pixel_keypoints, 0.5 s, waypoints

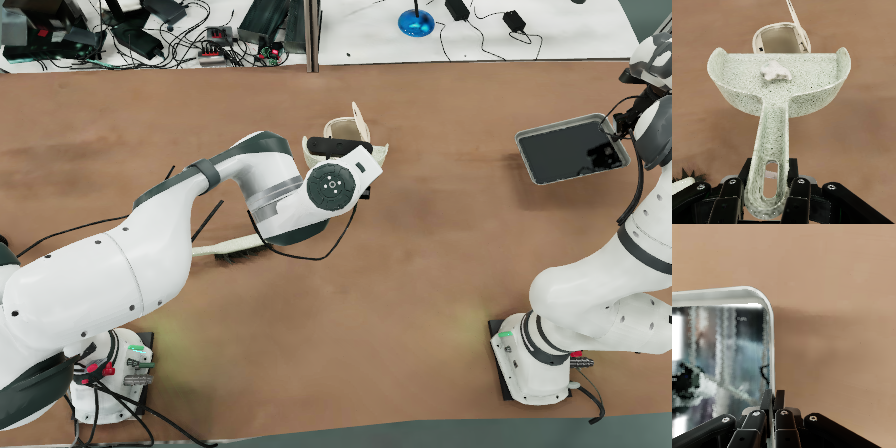R 804 -249 1202, -12 49 86, 99 -4 16, 6. L 5 -75 945, 5 -8 100, 100 9 -4, 28. Camera 1133, 1 -43 -90

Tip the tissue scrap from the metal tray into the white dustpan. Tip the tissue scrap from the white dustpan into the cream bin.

R825344543783380539788382539 L501447498507454500499452498
